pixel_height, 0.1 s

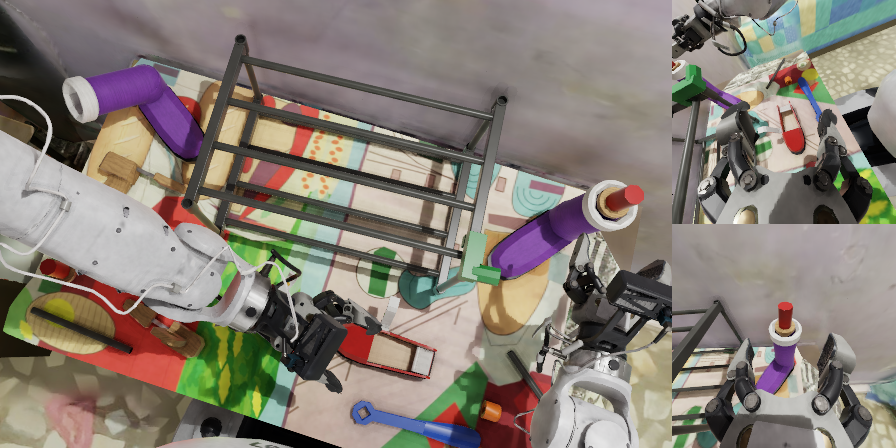R 375 716 129, 34 9 94, 94 3 -34, 94. L 27 745 -7, 84 38 -40, -50 24 -83, 85. Camera 960, 0 98 22, 100 0 0

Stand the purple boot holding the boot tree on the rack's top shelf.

R614252220502498502499 L357354215500500500501
